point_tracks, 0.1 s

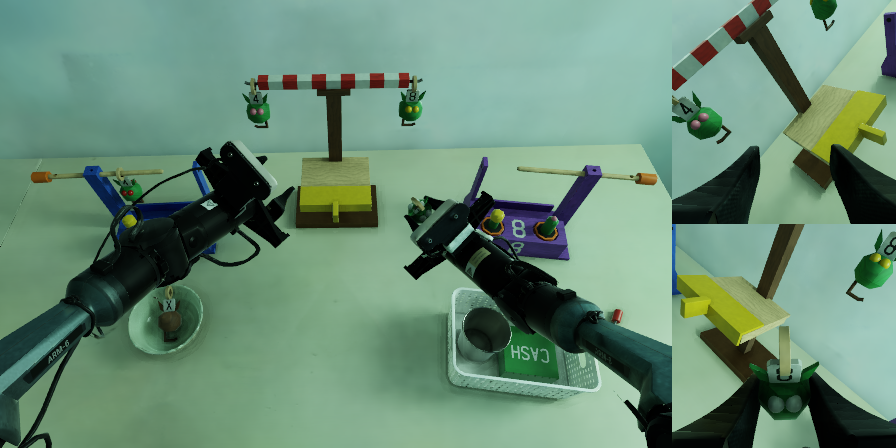R 137 -18 706, -45 -51 73, 71 -70 -4, 36. L -95 -67 659, 47 -45 76, 66 75 3, 56. Camera 766, -2 -56 -83
0: (472.9, 254.4, 0.617)
1: (409.1, 224.9, 0.707)
2: (434.4, 200.4, 0.704)
10: (218.0, 213.5, 0.568)
11: (289.1, 197.9, 0.660)
12: (255.2, 159.8, 0.658)

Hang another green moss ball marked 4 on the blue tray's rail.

0: (485.1, 250.1, 0.626)
1: (428.6, 216.1, 0.720)
2: (453.7, 198.4, 0.718)
10: (222.8, 202.2, 0.569)
11: (288.5, 182.8, 0.664)
12: (248.9, 151.1, 0.663)
